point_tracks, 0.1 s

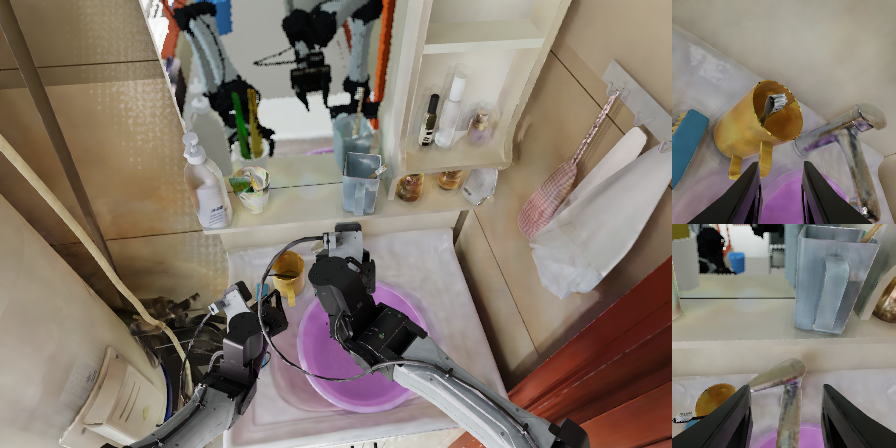R 10 45 751, -5 -56 82, 100 -7 1, 43. L -140 158 882, 13 -54 83, 75 -49 -43, 26. Camera 958, 0 -61 -79
0: (346.0, 295.2, 0.652)
1: (324.1, 249.8, 0.750)
2: (358.6, 247.4, 0.751)
10: (254.1, 341.4, 0.782)
11: (278.1, 293.3, 0.872)
12: (263.2, 302.3, 0.892)

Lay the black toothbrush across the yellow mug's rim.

0: (351.6, 265.7, 0.634)
1: (337.0, 220.2, 0.734)
2: (372.4, 222.4, 0.731)
10: (280.9, 335.6, 0.795)
11: (279.3, 286.2, 0.885)
12: (264.8, 299.8, 0.895)
